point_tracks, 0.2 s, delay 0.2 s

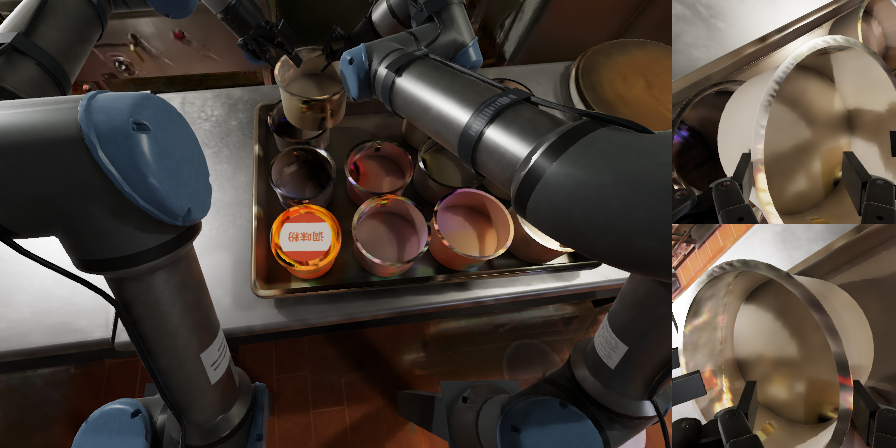R 1 -329 735, -53 18 83, 78 50 39, 63. L -109 -364 749, 56 37 74, 76 12 -64, 62. Camera 766, 0 -44 -90
0: (369.3, 43.9, 0.635)
1: (322.1, 65.3, 0.719)
2: (350.5, 89.9, 0.751)
10: (248.7, 21.9, 0.660)
11: (300.9, 61.6, 0.723)
12: (277.1, 68.4, 0.775)

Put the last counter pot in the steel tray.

0: (382.3, 41.5, 0.632)
1: (333.7, 62.4, 0.716)
2: (360.9, 87.5, 0.748)
10: (266.1, 20.3, 0.665)
11: (316.0, 60.9, 0.726)
12: (292.0, 67.0, 0.779)
